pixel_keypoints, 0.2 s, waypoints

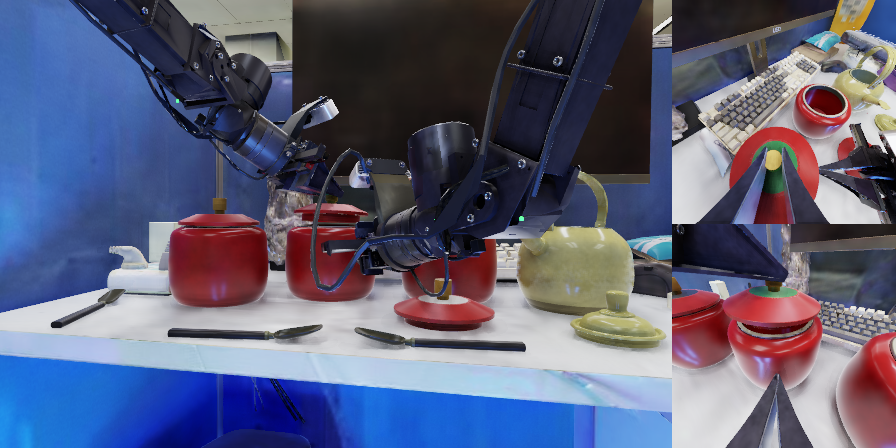R 30 42 553, -45 23 86, 89 -1 46, 0. L -7 -44 614, 74 48 48, 54 0 -84, 18. Camera 116, 1 -100 -3

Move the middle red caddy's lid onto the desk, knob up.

R581520500517549500530548500 L426369500502436510492439490
